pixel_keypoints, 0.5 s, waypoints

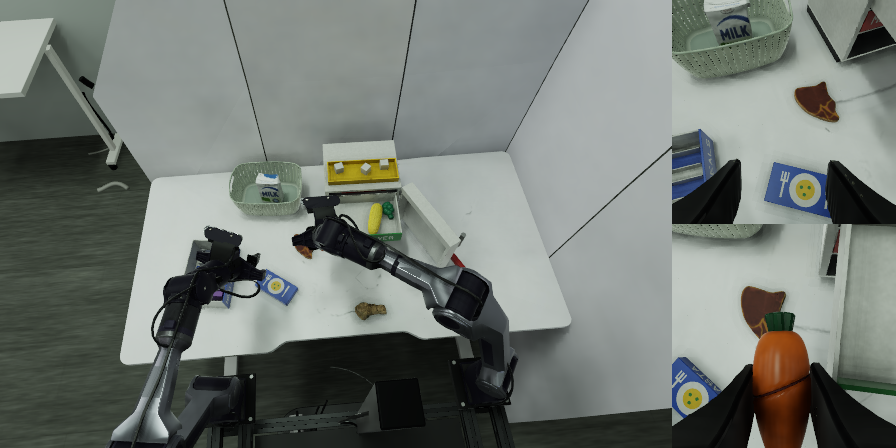R -38 30 951, -16 3 99, 98 -12 16, 29. L -207 72 885, 23 -20 95, 95 28 -17, 48. Camera 1038, -2 -48 -88

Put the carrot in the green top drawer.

R515475501501483502507479498 L384571500425554500396539501
